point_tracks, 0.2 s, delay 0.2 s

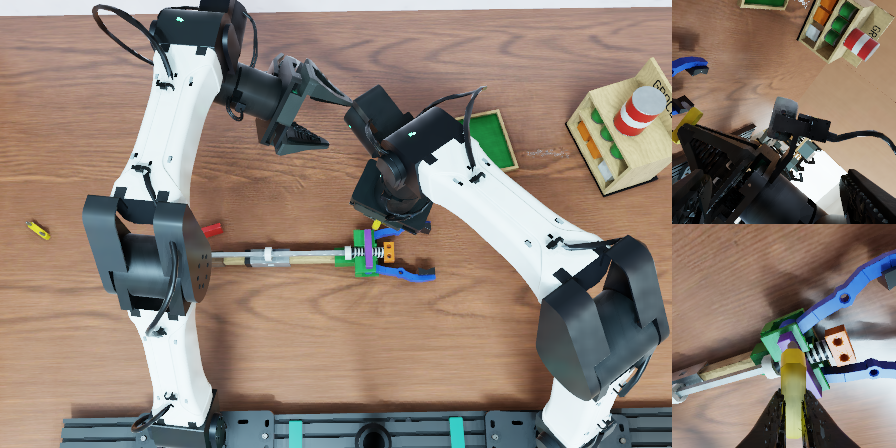R 66 -12 825, -14 31 94, 90 43 -1, 9. L -5 -137 760, 87 25 43, 46 -72 -52, 60. Camera 905, -4 -33 -94
0: (401.2, 184.9, 0.712)
1: (372.1, 211.2, 0.825)
2: (390.0, 219.7, 0.824)
10: (248.9, 91.0, 0.708)
11: (346.1, 97.3, 0.739)
12: (318.8, 145.4, 0.780)

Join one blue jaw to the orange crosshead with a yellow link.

0: (404.6, 199.9, 0.743)
1: (389.1, 223.0, 0.859)
2: (400.7, 229.2, 0.856)
10: (244.6, 120.4, 0.746)
11: (336.1, 145.1, 0.769)
12: (309.6, 148.1, 0.840)
